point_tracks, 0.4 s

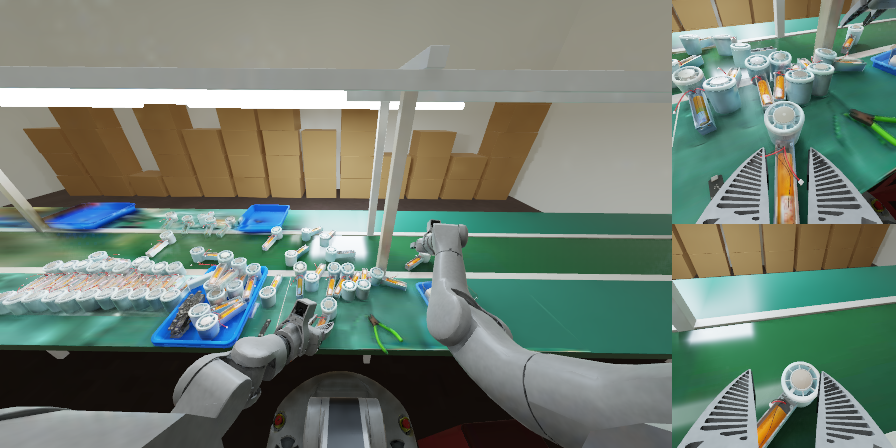R 411 115 924, 20 21 96, 96 13 -23, 84. L -44 325 642, 32 23 92, 90 22 -37, 54. Base. Camera 638, 1 -87 -50
0: (428.5, 245.6, 0.809)
1: (410.5, 246.5, 0.936)
2: (433.9, 249.9, 0.912)
10: (305.8, 332.2, 0.532)
11: (332.7, 326.4, 0.629)
12: (313.2, 317.4, 0.656)
base: (0.000, 0.000, 0.000)

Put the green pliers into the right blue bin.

0: (432.9, 249.6, 0.710)
1: (408.0, 251.1, 0.830)
2: (433.3, 252.5, 0.824)
10: (298.8, 328.4, 0.505)
11: (327.9, 322.8, 0.602)
12: (307.3, 313.4, 0.629)
